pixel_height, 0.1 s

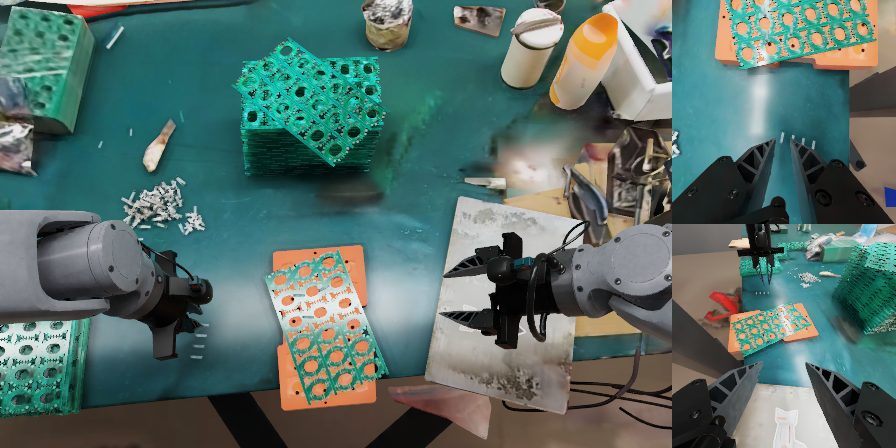R 149 733 218, -72 68 13, 18 0 98, 50. L -203 815 205, 25 97 2, 12 -1 -99, 17. Camera 858, 0 92 40, 100 0 0

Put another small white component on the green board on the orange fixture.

R449295125500500500501 L190320041500500500501
